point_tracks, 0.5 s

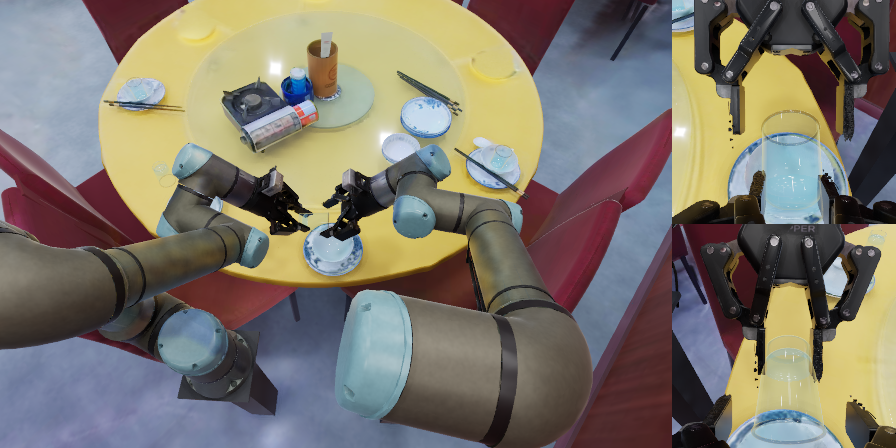R -26 -9 952, -72 35 60, 2 -85 52, 79. L -76 -7 957, 70 38 60, -2 86 -51, 39. Camera 979, 1 -52 -86
0: (362.9, 201.0, 0.880)
1: (324.5, 237.9, 0.926)
2: (325.9, 203.2, 0.978)
10: (264.8, 200.9, 0.885)
11: (304.0, 231.7, 0.942)
12: (305.4, 210.9, 0.973)

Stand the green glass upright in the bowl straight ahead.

0: (359.2, 202.7, 0.886)
1: (321.6, 232.1, 0.942)
2: (322.5, 211.4, 0.974)
10: (264.7, 200.9, 0.885)
11: (304.4, 224.6, 0.952)
12: (304.9, 217.6, 0.963)
